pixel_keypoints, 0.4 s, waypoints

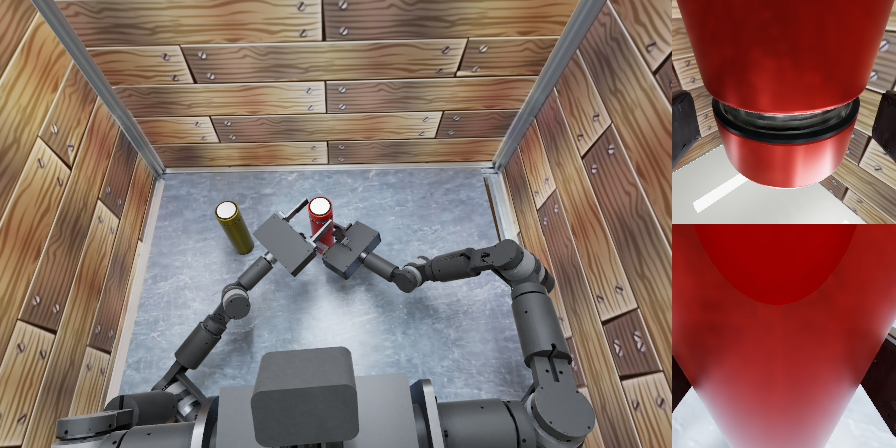R -40 24 1141, -73 -41 55, 65 -67 36, 65. L -54 -27 1027, 70 -70 15, -70 -62 36, 86. Camera 1117, -1 -49 -87

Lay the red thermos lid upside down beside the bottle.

R517539500478525502495500498 L452525502472462501497495503
